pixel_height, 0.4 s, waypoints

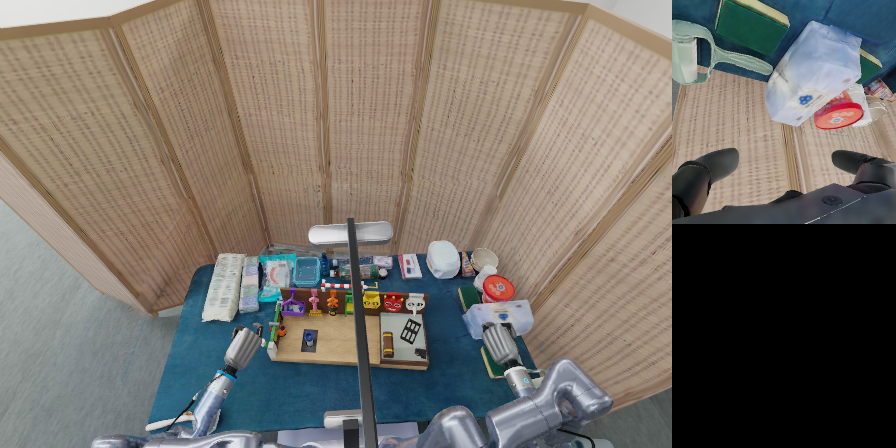R 506 993 439, 52 72 45, -55 -12 83, 72, tips -16 84 134, -22 148 134, -28 81 85, -45 82 78, -63 85 72. L -314 992 451, -26 69 68, 69 -36 63, 67, tips -1 81 134, 12 141 149, 16 84 79, 34 90 74, 51 88 66. Camera 1252, -2 73 69, 100 2 0

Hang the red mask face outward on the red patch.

R503336260500500500506t500500500i500500500m500500500 L212346256488475483507t500501499i500500500
